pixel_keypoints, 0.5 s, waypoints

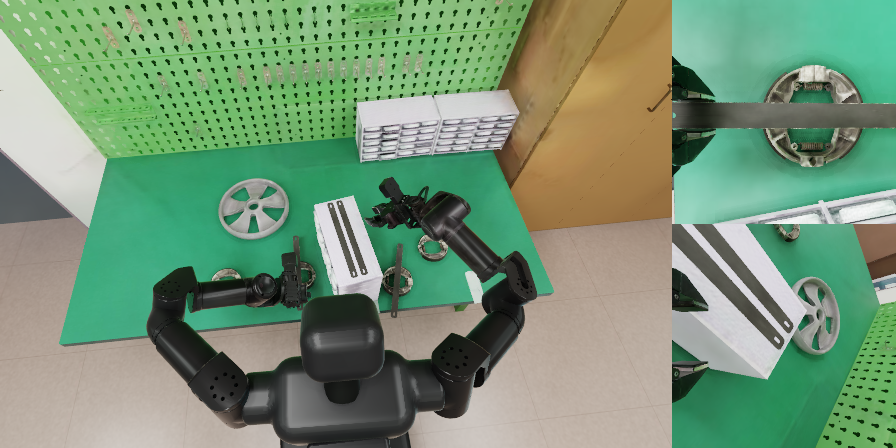R 123 -28 1315, -62 4 78, 56 -68 48, 45. L -129 269 1372, 7 36 93, 99 -14 -2, 23. Camera 1371, -2 -52 -85

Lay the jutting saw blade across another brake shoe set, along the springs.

R543468511513482509525461512 L459607512467615512462616511
